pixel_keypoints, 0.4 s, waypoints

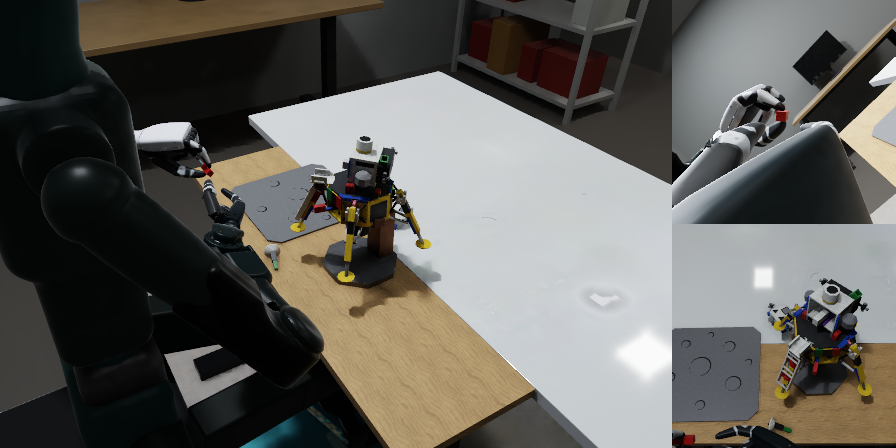R -243 -76 1123, -35 -75 57, 55 32 77, 34, tips -29 54 215, -22 103 208, -28 67 143, -46 80 131, -69 90 130. L -268 -111 1153, 82 57 4, 57 -81 -17, 12, tips 9 78 217, 3 111 213, 16 74 153, 34 84 140, 58 94 142. Camera 747, -1 -81 -58

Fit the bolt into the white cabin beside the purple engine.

R386486523364413520384431524t500500500m500500500 L325372500375414501370427499t500500500i500500500
